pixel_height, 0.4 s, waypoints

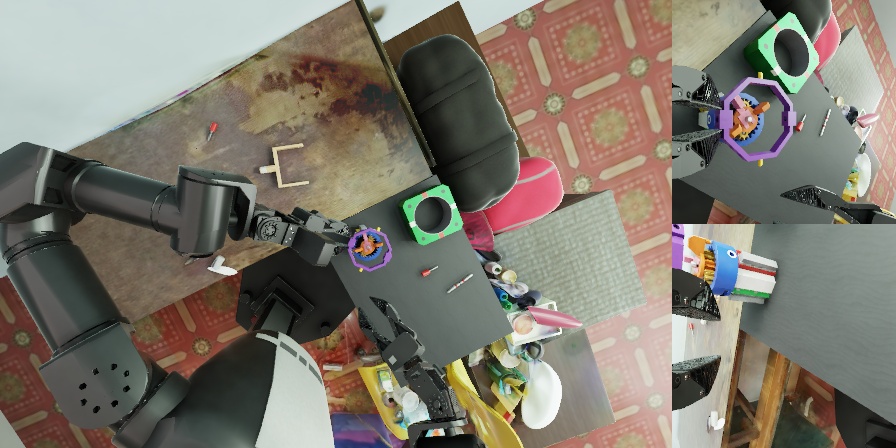R 80 684 -282, -51 71 49, -69 0 -72, 34. L 26 659 -110, 66 70 -27, -38 1 -92, 20. Camera 819, 0 99 -11, 100 0 0

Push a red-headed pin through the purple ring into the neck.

R367305135500500500501 L346240153499500500480
